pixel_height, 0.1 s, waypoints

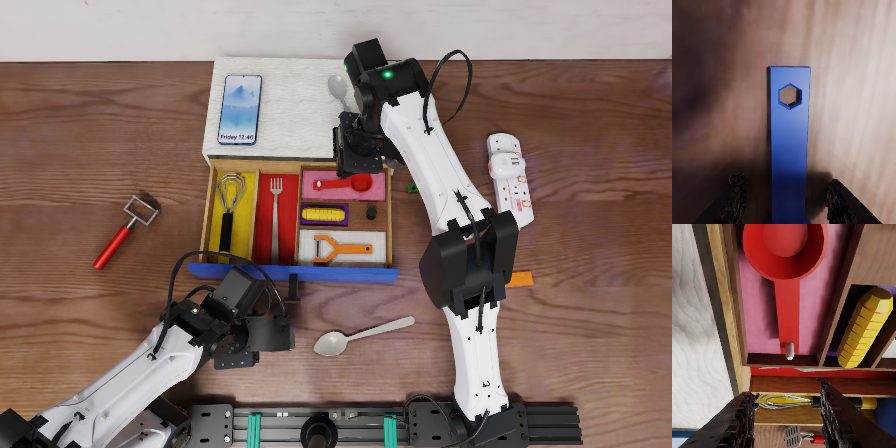R 15 731 362, -35 94 -2, 8 1 -100, 30. L -150 851 68, 16 99 1, 7 0 -100, 38. Camera 866, 1 95 32, 100 -1 0

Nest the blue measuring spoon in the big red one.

R342165155498500500508 L252341014499499499462
